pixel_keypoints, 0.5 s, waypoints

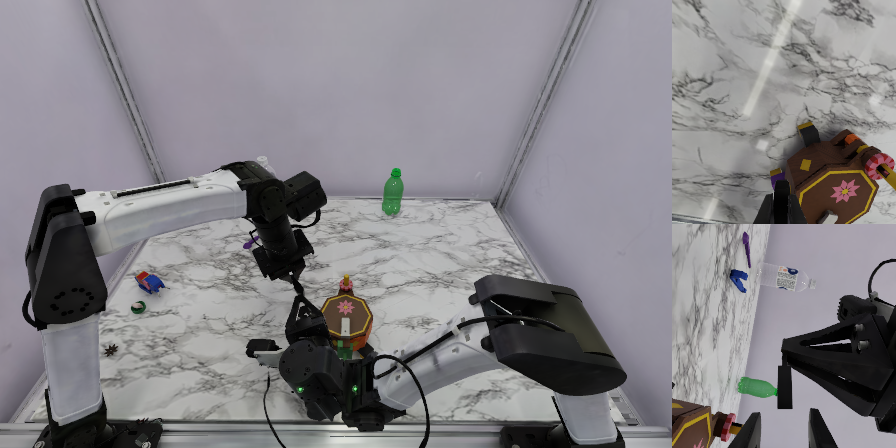R -63 158 609, -26 -55 80, -19 -78 -59, 24. L -90 107 662, 11 67 73, 87 -42 25, 10. Camera 659, 1 -77 -64

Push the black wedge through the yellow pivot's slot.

R479680548469614537463595545 L443522500461575498452581502
